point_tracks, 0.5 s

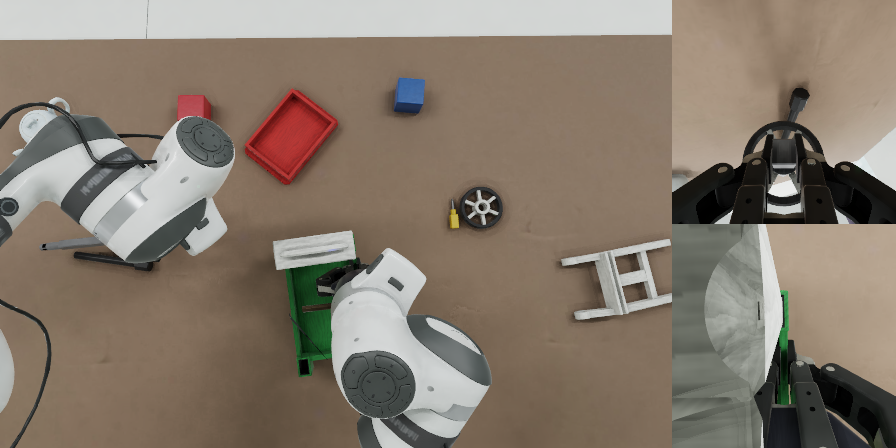R 32 71 765, -3 -24 97, 99 -12 0, 8. L -328 22 782, -53 34 77, 4 92 -38, 21. Camera 873, 0 -12 -99
0: (361.2, 294.2, 0.648)
1: (346.9, 267.2, 0.765)
2: (363.7, 265.3, 0.765)
10: (161.3, 211.4, 0.689)
11: (143.1, 247.9, 0.774)
12: (146.1, 225.5, 0.790)

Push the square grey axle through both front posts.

0: (360.4, 293.0, 0.647)
1: (348.4, 265.8, 0.763)
2: (360.2, 264.5, 0.763)
10: (159.1, 210.7, 0.686)
11: (142.6, 242.2, 0.775)
12: (143.8, 231.0, 0.783)
